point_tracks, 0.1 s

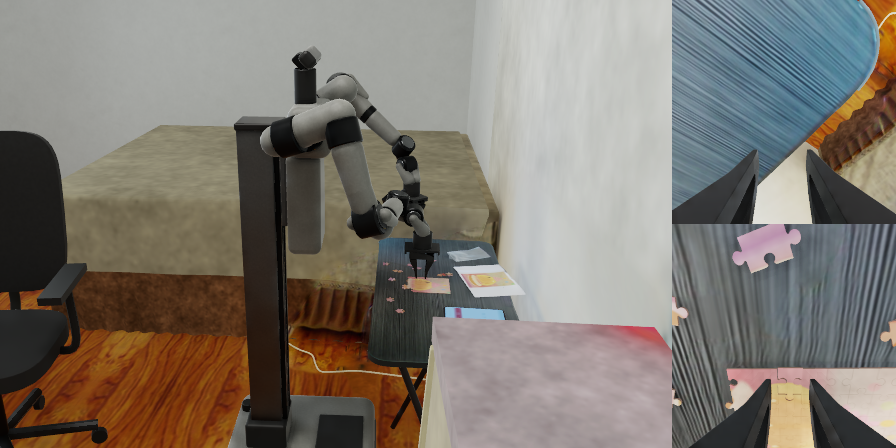R 255 151 1933, 0 94 34, 99 4 -11, 23. L 254 -13 2192, 1 94 34, -53 -28 80, 30. Base. Camera 822, 0 -94 -34
0: (422.6, 237.0, 1.892)
1: (413.6, 274.0, 1.935)
2: (428.2, 274.7, 1.930)
10: (411.7, 186.3, 2.151)
11: (406.0, 218.2, 2.212)
12: (415.2, 222.3, 2.172)
base: (0.000, 0.000, 0.000)

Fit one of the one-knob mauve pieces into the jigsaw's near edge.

0: (422.7, 237.0, 1.892)
1: (412.8, 273.9, 1.935)
2: (429.1, 274.7, 1.930)
10: (411.7, 186.4, 2.152)
11: (406.0, 218.3, 2.212)
12: (415.2, 222.3, 2.172)
